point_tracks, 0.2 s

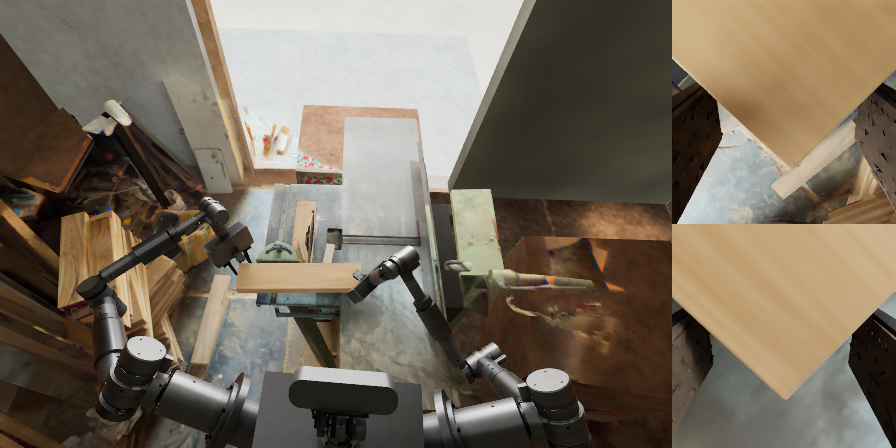R 80 222 1282, -23 32 92, 71 -58 39, 54. L -335 151 1314, 18 70 70, -70 58 -40, 54. Camera 1253, 1 -54 -84
0: (369.9, 281.8, 1.172)
1: (351.6, 295.0, 1.268)
2: (366.3, 281.1, 1.296)
10: (229.2, 244.3, 1.231)
11: (233.5, 273.0, 1.299)
12: (250.2, 260.0, 1.329)

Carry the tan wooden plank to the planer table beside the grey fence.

0: (369.6, 280.7, 1.169)
1: (351.5, 293.5, 1.265)
2: (364.9, 280.6, 1.292)
10: (229.2, 243.4, 1.227)
11: (234.6, 271.7, 1.297)
12: (249.7, 259.7, 1.324)
